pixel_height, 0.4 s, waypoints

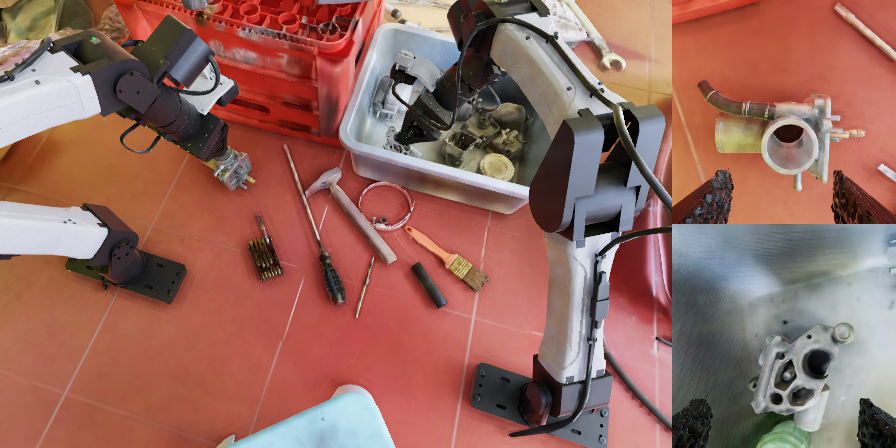R 137 619 464, -48 88 -3, 45 27 85, 71. L -207 602 421, 17 95 27, 84 0 -54, 50. Camera 728, 1 91 41, 100 -1 0

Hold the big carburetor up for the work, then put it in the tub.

R396148048501503500501 L219156081501500499499
